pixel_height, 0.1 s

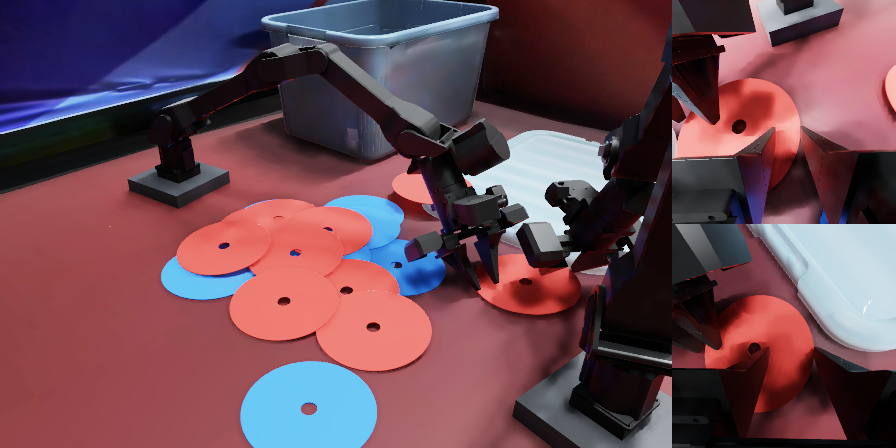R 333 469 703, -17 89 42, 97 7 24, 50. L 219 480 690, 34 72 -60, -92 12 -37, 26. Camera 499, 0 49 87, 100 0 0

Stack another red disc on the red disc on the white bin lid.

R560262041499499503499 L489268036501497497499
